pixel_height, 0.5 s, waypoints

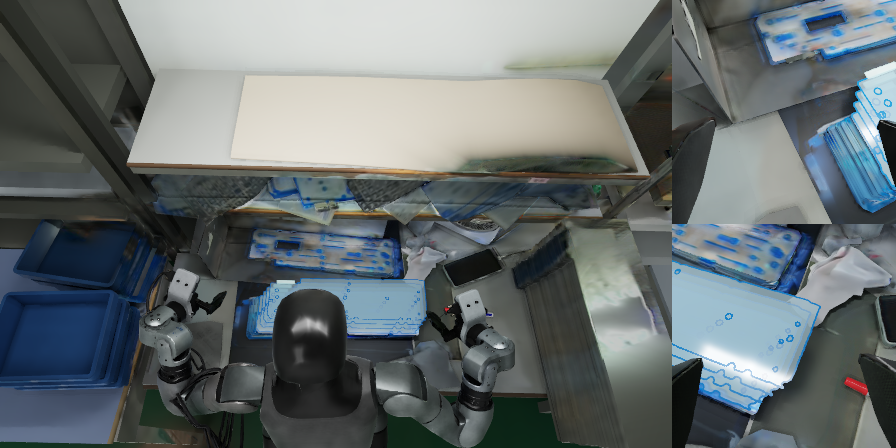R 267 905 287, -37 60 71, 92 12 38, 78. L -287 904 334, 35 59 73, 90 -1 -43, 82. Camera 1084, 1 87 49, 100 -2 0

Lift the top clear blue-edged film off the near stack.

R447301158491505514495 L221274189501523506492
